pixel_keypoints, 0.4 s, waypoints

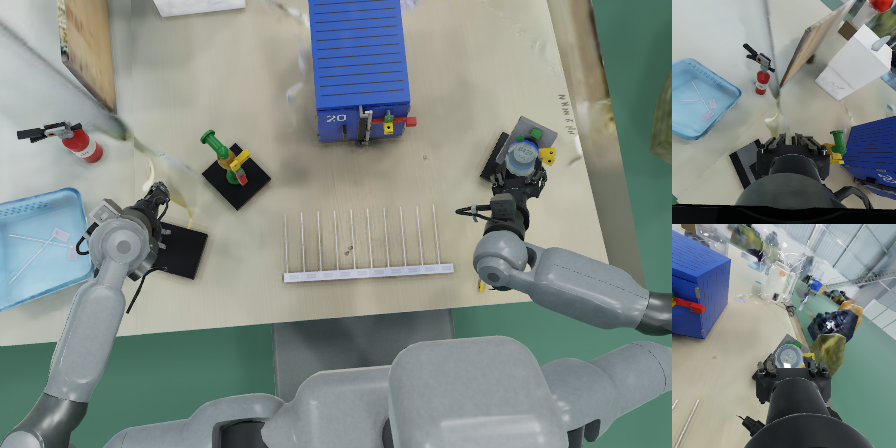R 394 -134 1378, 31 -65 70, 89 -6 -45, 66. L -366 -73 1333, -6 -41 91, 70 -67 -25, 24. Camera 1492, 0 -20 -98

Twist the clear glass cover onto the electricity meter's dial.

R678456503666407503704402505 L311480500331434499316459500
